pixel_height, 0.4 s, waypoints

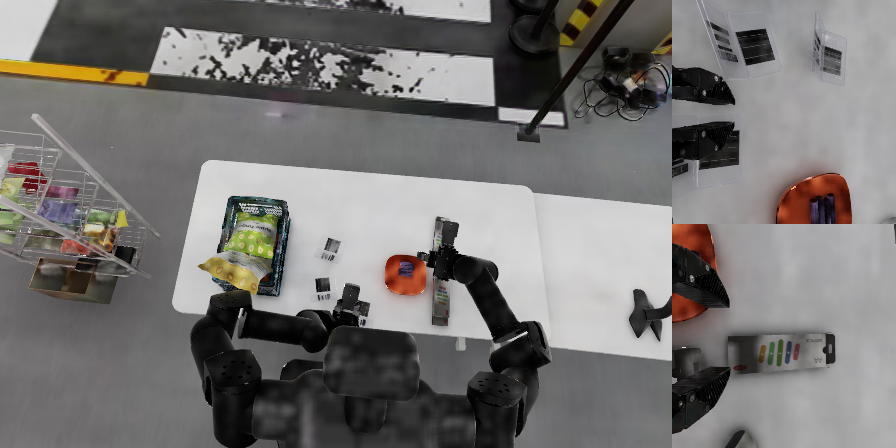R 361 1411 440, 9 93 36, 98 -1 -22, 67. L 57 1419 278, 12 85 51, 97 0 -22, 20. Camera 1457, 1 93 37, 100 -1 0

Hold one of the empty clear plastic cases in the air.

R413274049471505509495 L349305021501500500480
